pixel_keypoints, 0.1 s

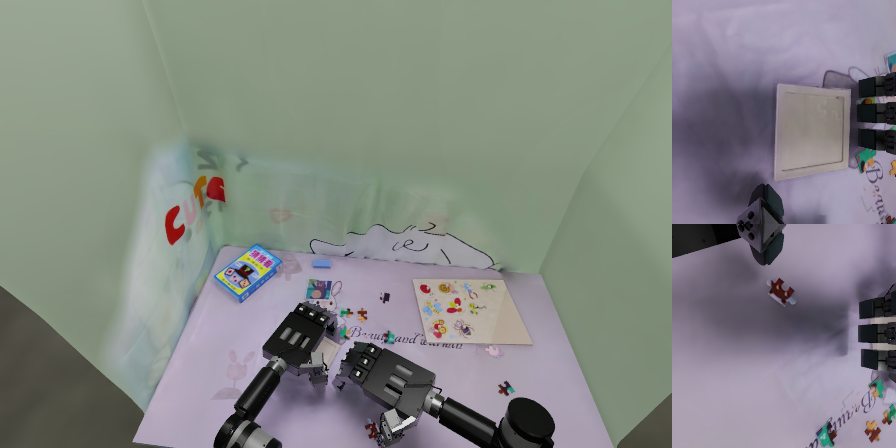R 86 439 737, 7 82 56, 28 52 -80, 114, tips -111 -40 144, -164 -177 130, -135 -193 126, -109 -213 118. L -47 365 849, 2 82 57, -20 -55 81, 114, tips -109 40 145, -158 171 127, -133 192 126, -107 213 120. Base. Camera 885, 1 -71 -71

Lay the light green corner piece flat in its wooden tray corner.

R537742500527743500549830500t500500500i500500500m500500499r500500500 L480662500480675496486739503t500500500i500500501m500500499r500500501 B500500500
